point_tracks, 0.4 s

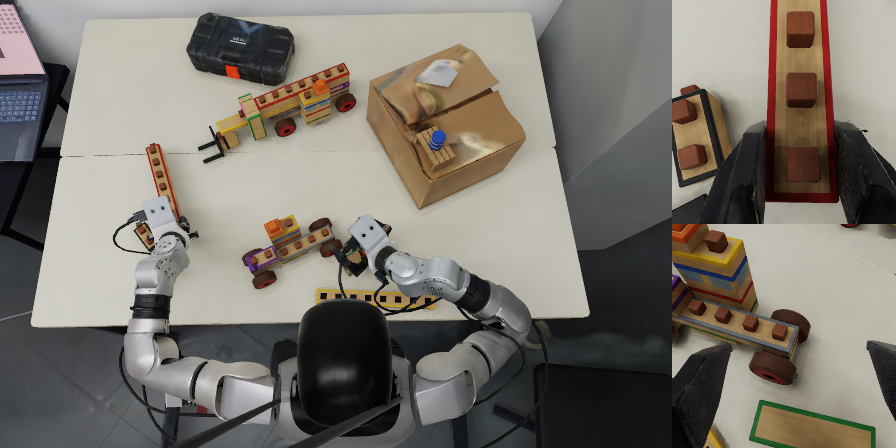R 25 21 941, -60 -38 70, 70 -68 23, 78. L -350 -3 1031, -25 -40 88, 94 -33 12, 31. Camera 1034, -1 -32 -95
0: (389.8, 261.0, 0.857)
1: (331.2, 251.7, 0.929)
2: (365.3, 218.0, 0.952)
10: (171.4, 246.9, 0.925)
11: (186.0, 218.6, 1.034)
12: (162.9, 226.5, 1.028)

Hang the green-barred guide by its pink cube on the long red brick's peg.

0: (414.3, 259.0, 0.842)
1: (352.3, 256.6, 0.915)
2: (382.8, 218.2, 0.938)
10: (164.8, 246.3, 0.857)
11: (180.4, 214.2, 0.962)
12: (170.7, 216.3, 0.961)
